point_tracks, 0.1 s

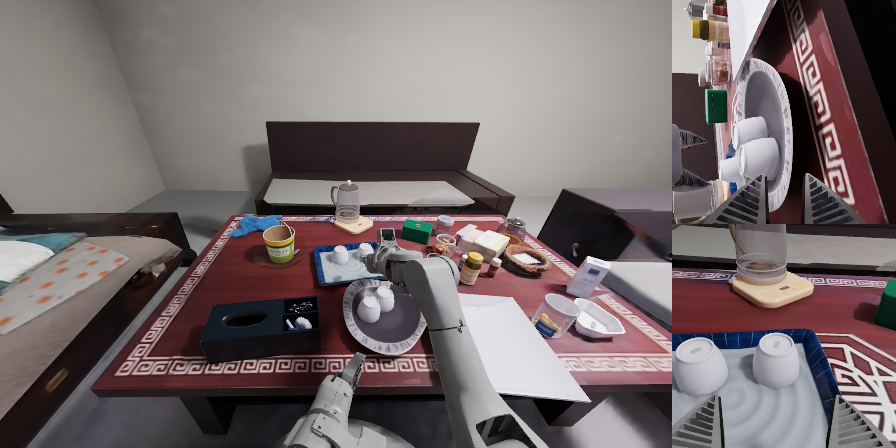R 135 117 816, -4 6 100, 100 -3 4, 83. L 51 324 528, 39 -4 92, -19 97 12, 27. Base. Camera 624, 1 -87 -50
0: (381.9, 260.1, 0.696)
1: (359.6, 257.4, 0.814)
2: (388.3, 256.5, 0.817)
10: (338.7, 404.5, 0.418)
11: (356.3, 373.7, 0.531)
12: (360.4, 355.5, 0.525)
base: (0.000, 0.000, 0.000)

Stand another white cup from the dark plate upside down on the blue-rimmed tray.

0: (380.5, 272.1, 0.648)
1: (357.8, 266.9, 0.767)
2: (388.8, 266.7, 0.768)
10: (332.7, 409.0, 0.407)
11: (351.8, 377.1, 0.521)
12: (356.2, 357.8, 0.515)
